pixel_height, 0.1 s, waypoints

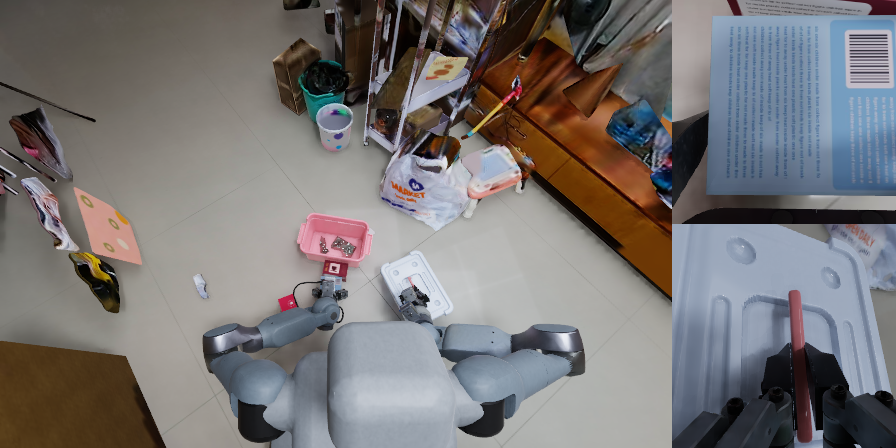R 285 1320 337, 9 67 74, 78 -51 36, 8. L -41 1450 366, 3 87 49, 100 0 -6, 100. Camera 1492, -1 91 42, 100 1 0

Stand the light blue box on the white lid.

R404276226501479502492 L331288041501501500493
